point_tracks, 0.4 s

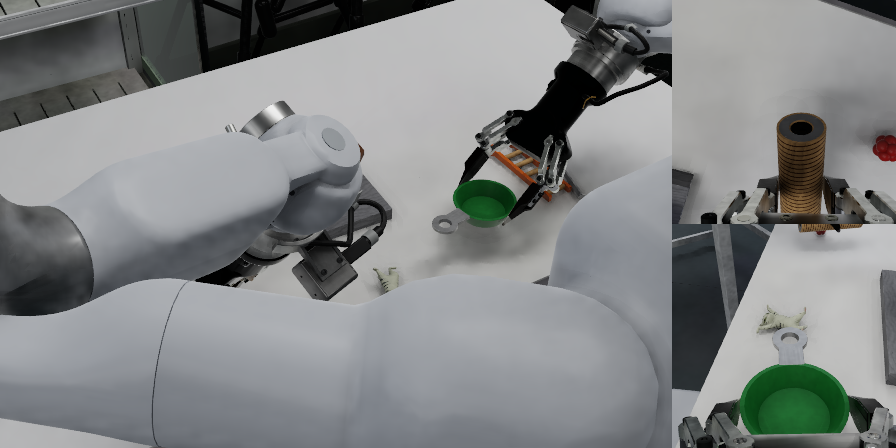R 176 -26 1164, -63 78 -1, -64 -51 57, 75. L -135 82 1048, -37 42 83, -67 50 -55, 30. Camera 807, 0 -75 -66
0: (547.2, 123.9, 1.165)
1: (513.9, 222.8, 1.137)
2: (455.5, 182.9, 1.191)
10: (242.1, 256.3, 0.949)
11: (192.6, 313.3, 1.035)
12: (227.0, 288.0, 1.062)

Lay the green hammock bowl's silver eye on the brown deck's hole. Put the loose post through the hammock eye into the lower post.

0: (542.6, 119.5, 1.165)
1: (495.7, 209.2, 1.149)
2: (462.8, 186.5, 1.180)
10: (235.6, 243.0, 0.941)
11: (212.6, 297.5, 1.039)
12: (226.0, 286.0, 1.049)
